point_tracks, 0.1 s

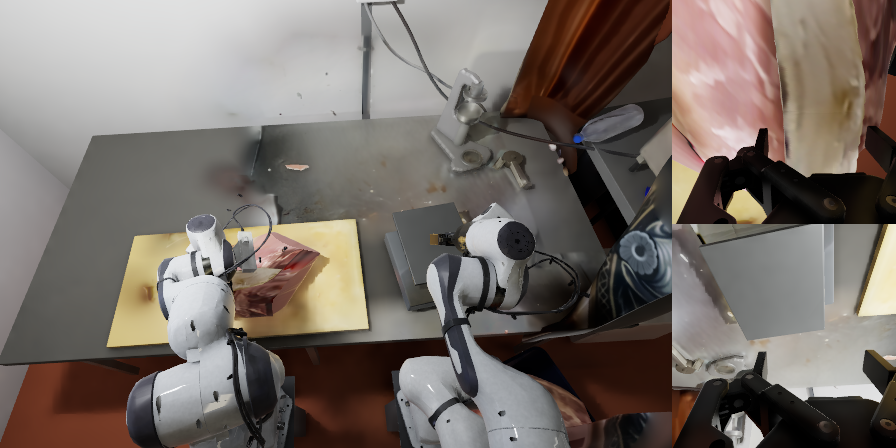R 320 40 965, -1 3 100, -100 2 -1, 88. L -347 198 1145, -3 59 81, 28 78 -56, 88. Camera 1253, -3 -51 -86
0: (469.0, 239.1, 0.845)
1: (471.6, 238.2, 0.965)
2: (432.7, 239.0, 0.964)
10: (221.3, 266.6, 1.048)
11: (231.7, 299.5, 1.115)
12: (228.0, 270.6, 1.175)

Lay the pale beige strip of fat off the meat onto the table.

10: (221.5, 267.2, 1.051)
11: (231.7, 300.0, 1.118)
12: (228.0, 271.0, 1.178)
